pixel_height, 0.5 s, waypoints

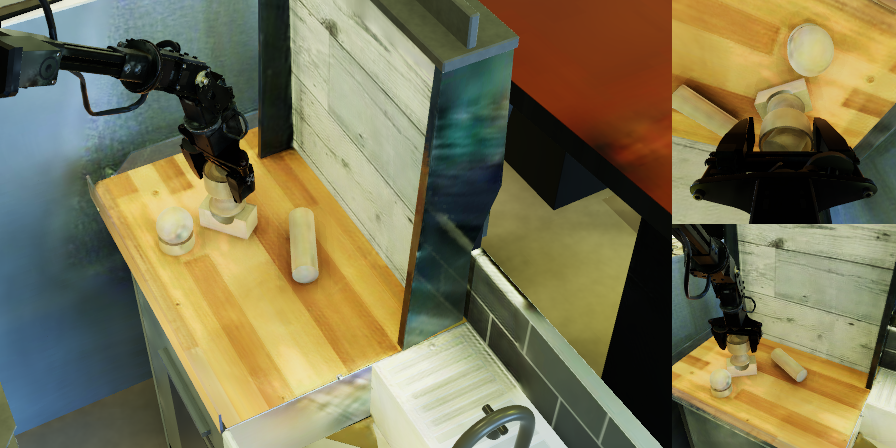R -124 792 849, 14 98 15, -75 1 66, 56. Camera 869, 0 71 70, 100 0 0

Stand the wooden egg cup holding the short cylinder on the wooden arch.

R221159103502500499501
